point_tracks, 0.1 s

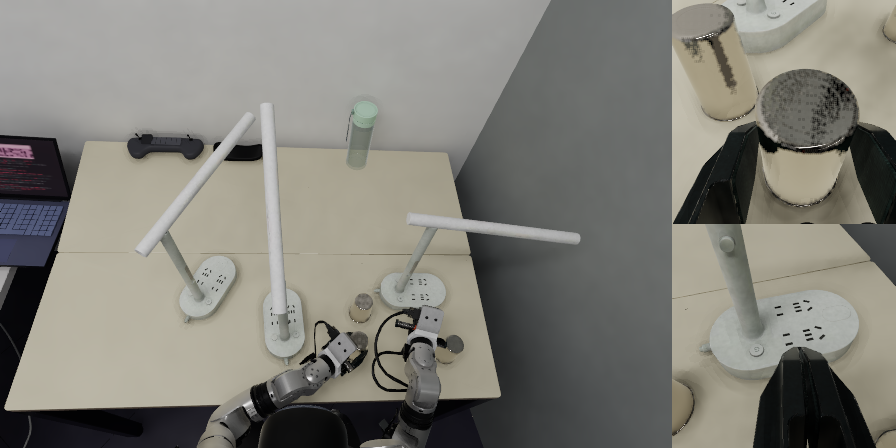R 200 207 962, 16 -51 84, 97 23 -5, 0. L 50 286 968, 67 -23 70, 63 69 -37, 49. Camera 1023, 8 -52 -85
0: (421.3, 351.0, 0.861)
1: (416.5, 310.6, 0.962)
2: (424.8, 312.6, 0.961)
10: (321.9, 368.5, 0.883)
11: (366.5, 355.8, 0.955)
12: (347.9, 332.8, 0.980)

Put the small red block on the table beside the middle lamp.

0: (421.4, 351.0, 0.861)
1: (416.6, 310.6, 0.962)
2: (424.8, 312.7, 0.961)
10: (322.0, 368.5, 0.883)
11: (364.9, 353.8, 0.957)
12: (349.6, 334.8, 0.978)
